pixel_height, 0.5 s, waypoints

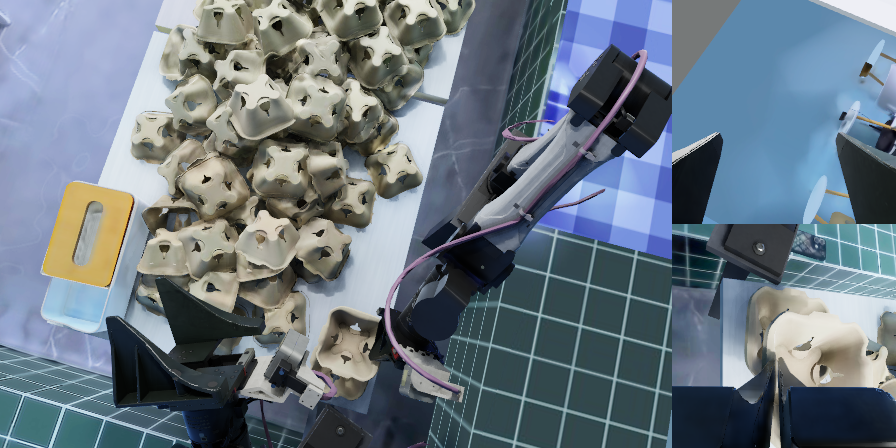R 63 809 -75, -48 50 -72, -87 -41 28, 2. L -182 490 2, -18 -40 90, 15 89 43, 86. Camera 919, 0 99 17, 100 0 0

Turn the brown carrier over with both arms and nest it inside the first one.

R366379096503501500498 L149306427499500500501
